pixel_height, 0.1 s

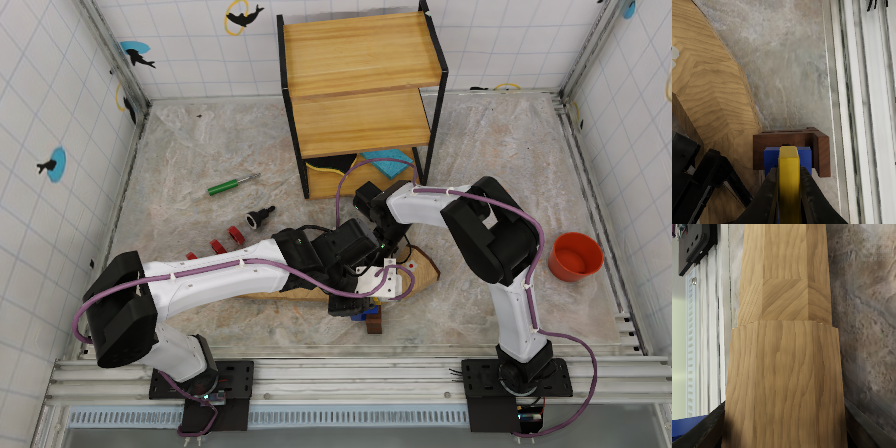R -7 914 358, -55 63 -55, 7 70 71, 53. L 31 830 302, 49 87 -2, -7 2 -100, 11. Camera 951, -3 87 49, 100 4 0

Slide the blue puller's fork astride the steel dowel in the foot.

R349289037500500500488 L377298129502498494489
